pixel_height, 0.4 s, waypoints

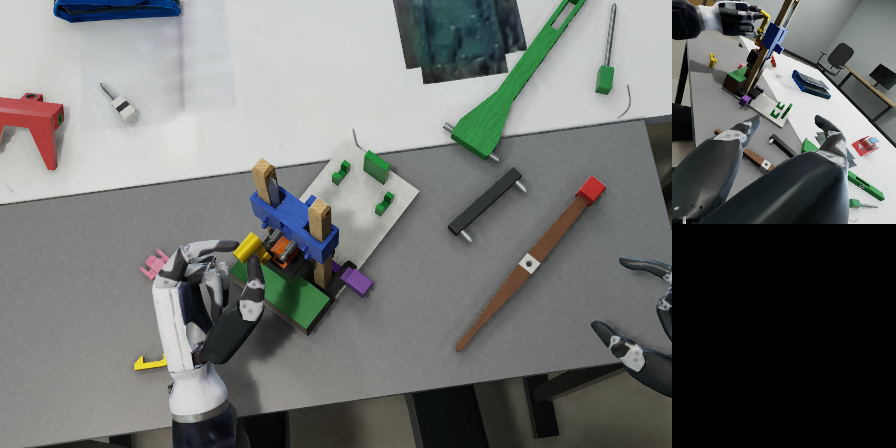R 258 842 167, -89 16 43, 30 -51 81, 56, tips 21 83 175, 23 157 190, 2 93 123, -16 98 125, -34 101 121. L -83 801 203, 66 -48 58, -75 -35 56, 12, tips 10 95 168, 13 130 178, 20 94 118, 37 92 111, 53 94 119. Camera 1018, 0 96 27, 100 0 0

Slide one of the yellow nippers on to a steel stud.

R615299176500500500501t500500500i500499500r500500500 L248244217499499500488t500500500i500500500
